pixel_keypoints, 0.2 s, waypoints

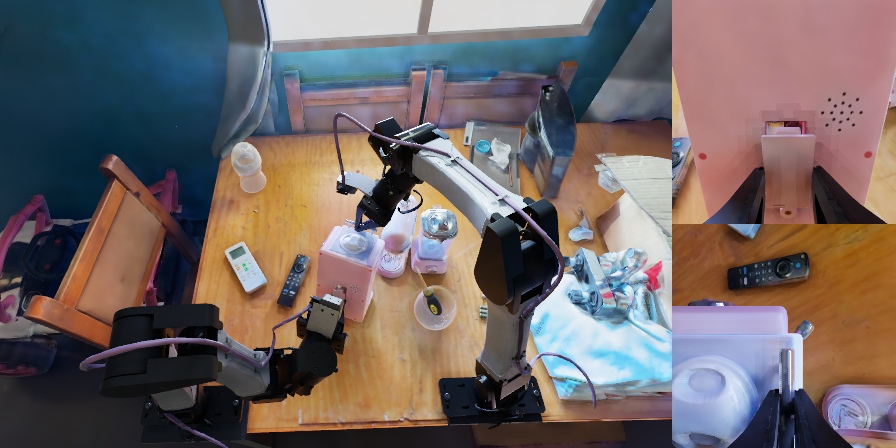R 52 2 801, -47 59 66, 36 -55 75, 7. L 1 168 792, 38 -63 68, 93 30 -24, 25. Camera 861, -3 -55 -83

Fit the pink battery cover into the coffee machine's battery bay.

R554455510521516504524509498 L479685508510618508493610506
